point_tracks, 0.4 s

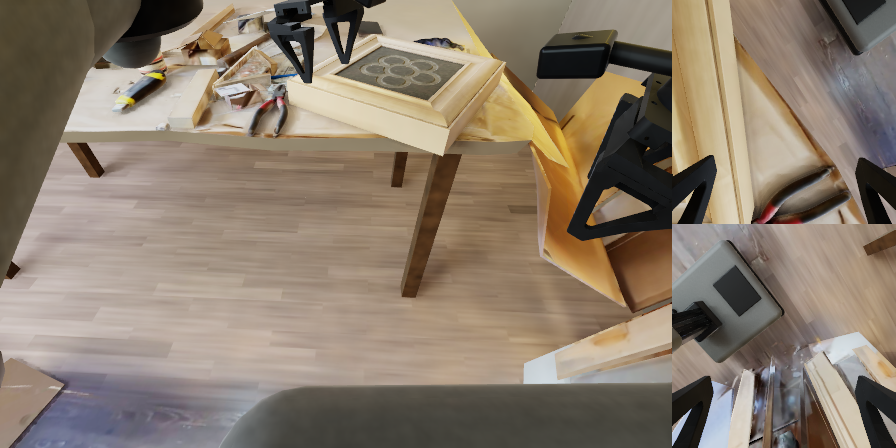R 231 -23 296, -17 58 80, 61 -57 55, 89. L -15 -243 508, 16 77 62, -61 57 -55, 89. Base. Camera 321, 0 -69 -72
0: (751.5, 69.6, 0.201)
1: (582.8, 233.9, 0.266)
2: (604.7, 168.3, 0.326)
10: (309.7, -32.4, 0.433)
11: (302.4, 77.1, 0.478)
12: (347.4, 54.9, 0.538)
base: (0.000, 0.000, 0.000)

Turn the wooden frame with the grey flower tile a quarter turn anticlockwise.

0: (751.6, 69.6, 0.200)
1: (582.8, 234.1, 0.266)
2: (604.8, 168.1, 0.326)
10: (309.7, -32.2, 0.433)
11: (302.4, 77.2, 0.478)
12: (347.3, 55.0, 0.538)
base: (0.015, 0.012, -0.023)
